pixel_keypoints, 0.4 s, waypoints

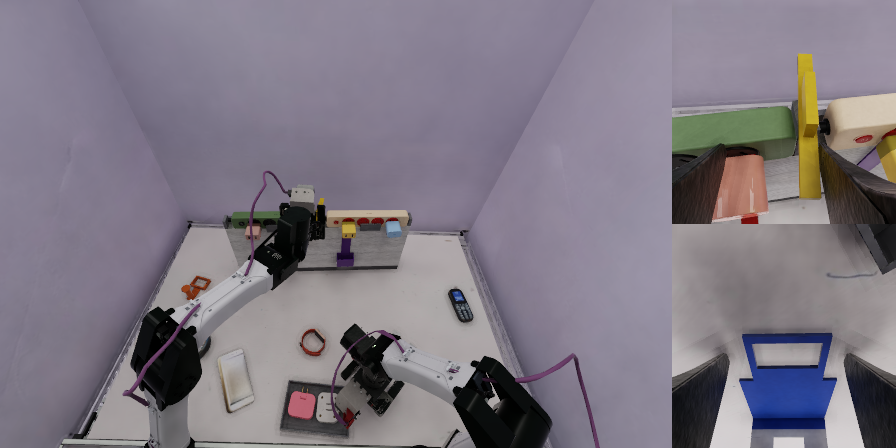R 115 426 796, -3 70 72, -71 -52 47, 80. L -81 -16 826, 9 -58 81, 100 7 -7, 65. Camera 880, 3 -69 -72

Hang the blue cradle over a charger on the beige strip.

R547706504556752500525708505 L458527504476488507450487499
